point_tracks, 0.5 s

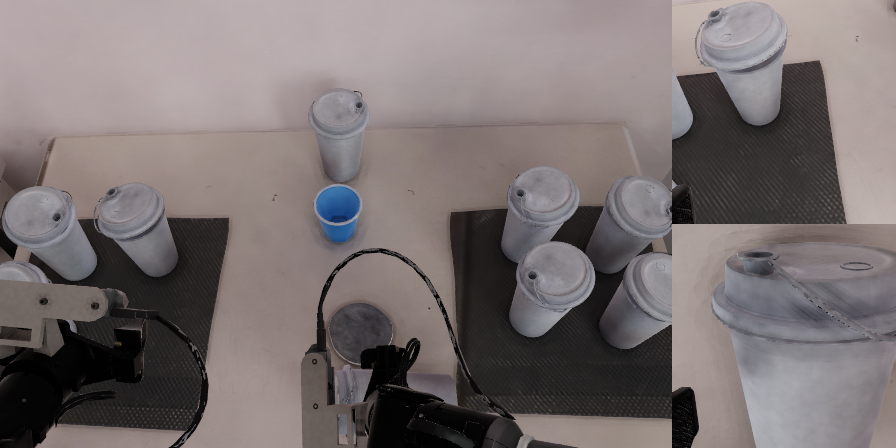R 58 220 756, -2 19 98, -3 -98 19, 93. L -249 104 658, 11 -32 94, 99 7 -9, 93. Camera 848, -3 -51 -86
0: (394.9, 417.7, 0.638)
1: (386.2, 455.8, 0.745)
2: (382.0, 358.9, 0.767)
10: (33.9, 387.8, 0.544)
11: (150.3, 328.2, 0.653)
12: (46.9, 318.7, 0.663)

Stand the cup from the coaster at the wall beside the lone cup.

0: (392.7, 412.6, 0.669)
1: (383.9, 450.0, 0.776)
2: (381.3, 356.2, 0.797)
10: (35.3, 386.2, 0.546)
11: (151.3, 328.3, 0.655)
12: (47.5, 318.3, 0.665)
